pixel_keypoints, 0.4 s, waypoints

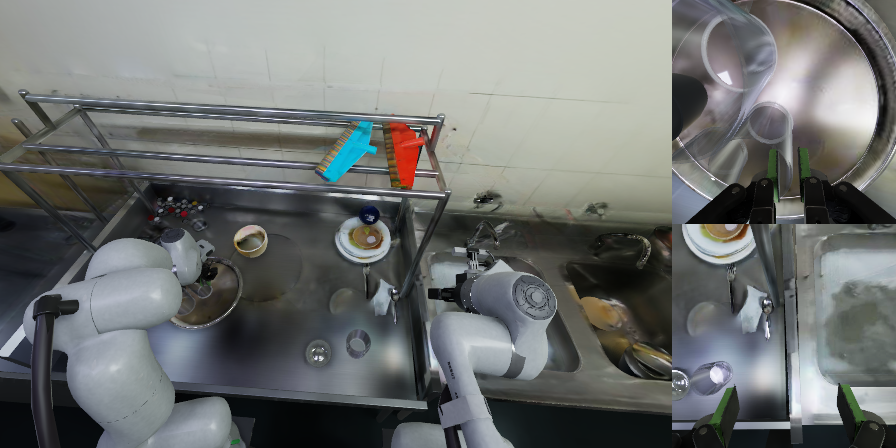R 316 197 769, 1 23 97, 100 5 -2, 87. L -536 240 1136, -8 59 80, 97 -14 20, 19. Camera 1096, 2 -67 -74

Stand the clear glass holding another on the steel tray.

R633607500592604500633608500 L358560467374579471361582469
